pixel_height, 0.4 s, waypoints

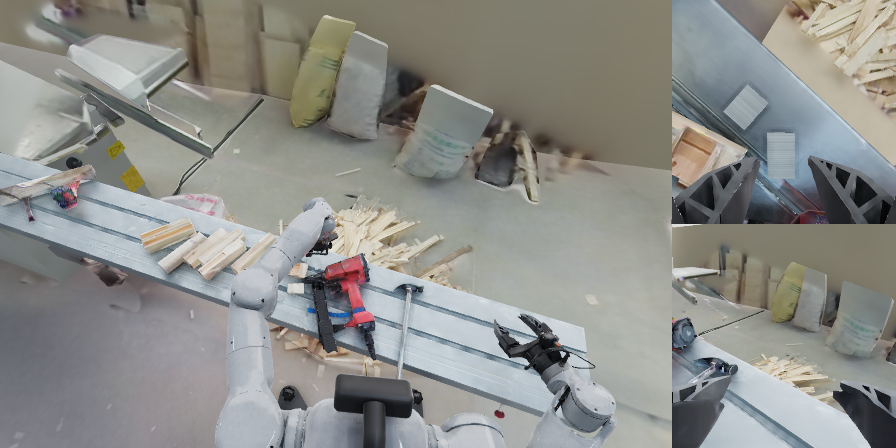R 517 908 378, -27 28 92, 96 2 28, 79. L -40 1034 676, -5 99 14, 92 -1 40, 36. Camera 1090, 2 78 62, 100 -3 0

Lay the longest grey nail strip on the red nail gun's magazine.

L316261010500499500501
